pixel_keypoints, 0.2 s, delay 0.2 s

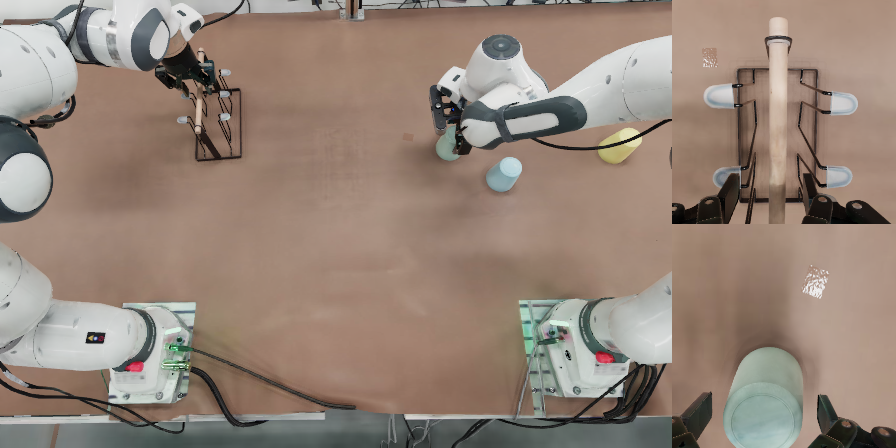R 321 -235 1097, 3 29 96, -9 -95 29, 85. L -352 -340 1034, 3 29 96, 99 -11 0, 52. Camera 1055, -3 -29 -96

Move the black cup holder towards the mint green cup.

R629335500 L345253499375299499351302499
